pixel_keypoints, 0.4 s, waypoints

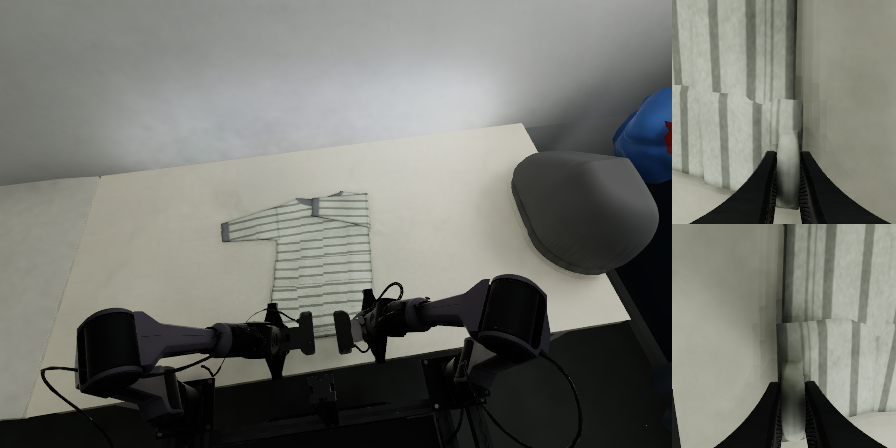R 74 252 923, -13 34 93, -16 -93 32, 12. L -127 279 914, 10 28 95, 11 95 -29, 11. Camera 968, -2 -51 -86

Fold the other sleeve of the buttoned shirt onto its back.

R544658512534673511532660508 L436682513449690511448677508
